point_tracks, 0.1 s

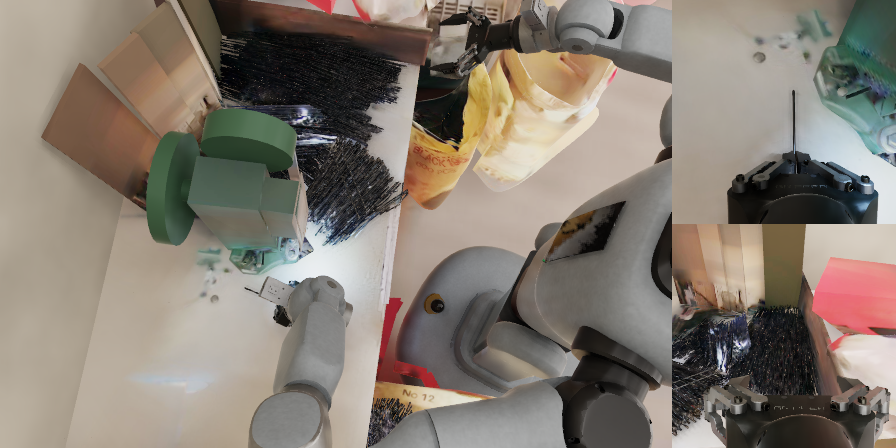R 200 -365 1182, -80 -6 60, 24 -94 23, 102. L -124 171 1257, -32 10 94, 39 -89 23, 3. Camera 1270, 0 -25 -97
0: (489.4, 38.4, 1.110)
1: (427.3, 72.3, 1.168)
2: (439.3, 20.7, 1.196)
10: (292.7, 303.8, 1.144)
11: (281.2, 297.2, 1.259)
12: (276.9, 307.0, 1.254)

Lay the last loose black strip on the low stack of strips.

10: (291.4, 302.9, 1.124)
11: (279.5, 297.0, 1.239)
12: (275.7, 305.6, 1.235)
